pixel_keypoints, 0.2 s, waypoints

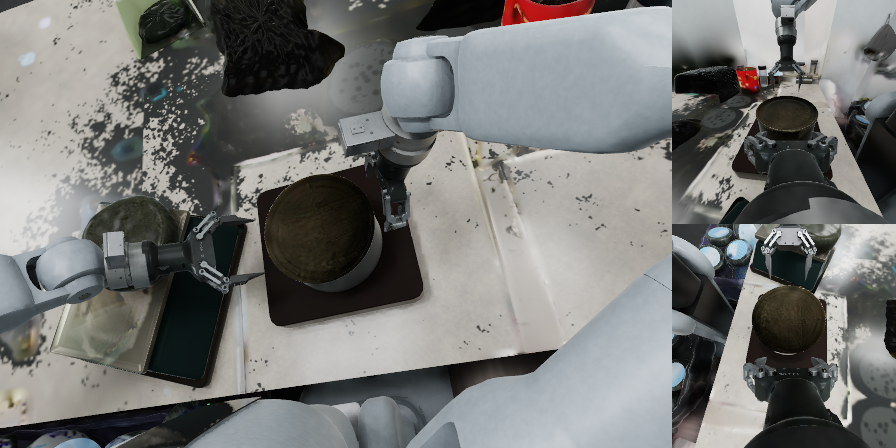R 70 -34 734, -10 39 91, -26 -90 36, 102. L -138 39 768, 93 -12 34, 25 90 -36, 102. Camera 867, -24 -30 -92

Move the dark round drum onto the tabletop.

R555418504551519503530426503 L355546502431579502418487501
